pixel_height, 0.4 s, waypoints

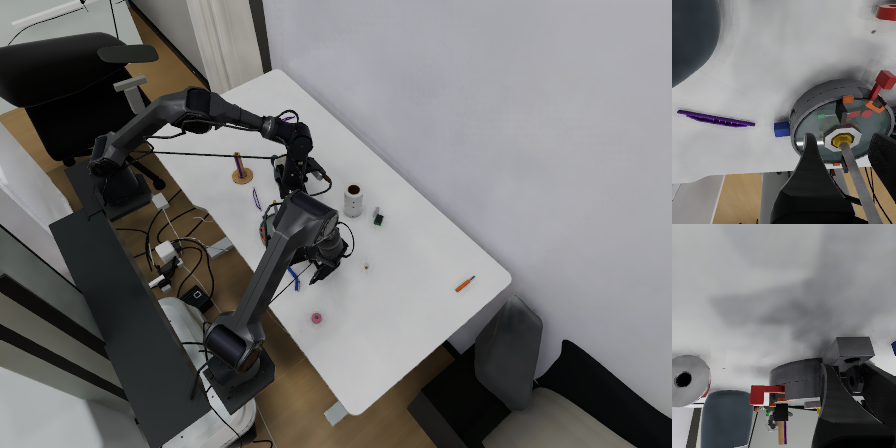R -109 1069 617, -47 74 48, -73 -1 -69, 22. L -133 998 733, -21 96 -18, 58 -3 -82, 42. Camera 1095, 0 84 55, 100 0 0

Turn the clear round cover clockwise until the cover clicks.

R300245028500491499478 L274167139511565489503
